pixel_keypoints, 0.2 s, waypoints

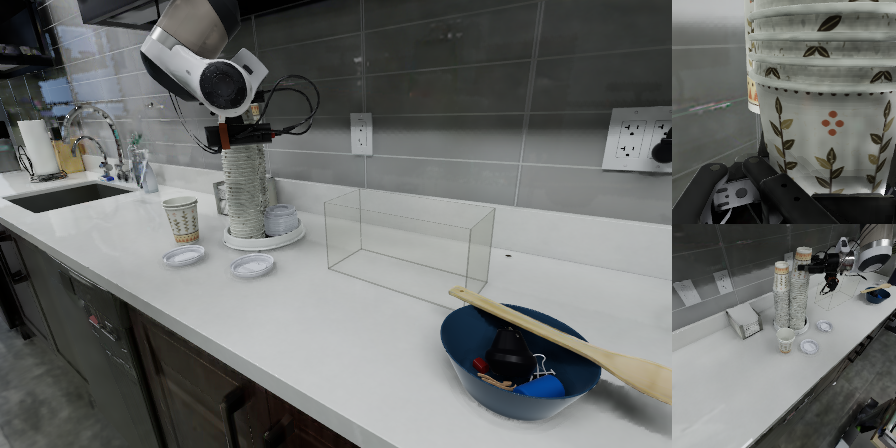R -250 -303 852, -22 -27 94, -97 12 -20, 72. Camera 358, -5 -94 -34

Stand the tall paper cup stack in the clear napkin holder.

R391262468408275470380276476
